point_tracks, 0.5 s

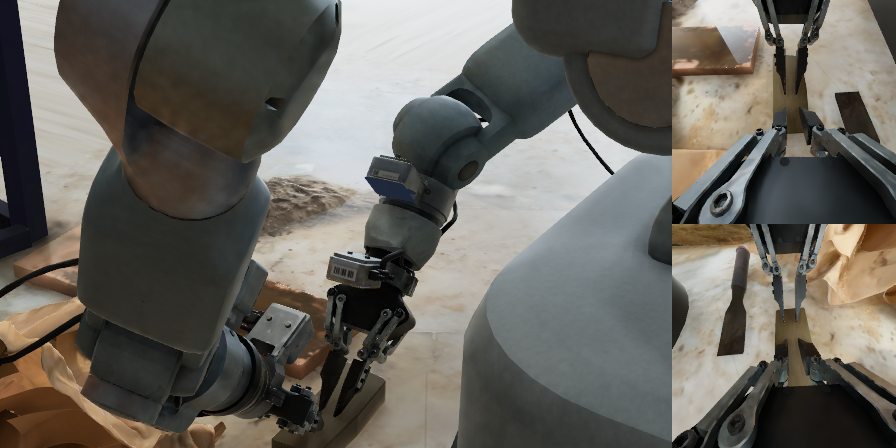R -4 177 1105, -38 90 -22, -85 -25 47, 16. L -25 188 1069, 37 36 85, 85 24 -47, 17. Camera 697, 0 -89 -46
0: (377.5, 293.3, 1.132)
1: (347.6, 410.2, 1.097)
2: (316.3, 398.4, 1.114)
10: (255.0, 391.5, 0.966)
11: (326.5, 427.6, 1.060)
12: (293.6, 415.0, 1.078)

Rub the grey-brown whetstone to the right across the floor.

0: (400.9, 287.4, 1.164)
1: (372.9, 401.0, 1.130)
2: (341.9, 389.5, 1.147)
10: (275.6, 371.3, 0.991)
11: (343.9, 407.0, 1.085)
12: (311.4, 394.9, 1.102)
